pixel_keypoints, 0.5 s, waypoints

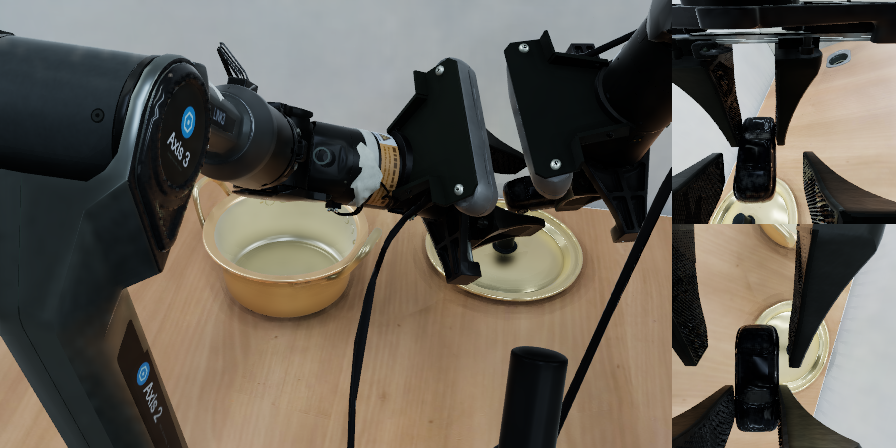R 189 -34 694, -17 43 88, -11 -90 42, 29. L 152 -24 689, 89 12 44, 9 90 -42, 53. Camera 590, 0 -79 -62

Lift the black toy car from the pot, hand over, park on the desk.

R796319500729457509723425491 L562425512685481528678432502
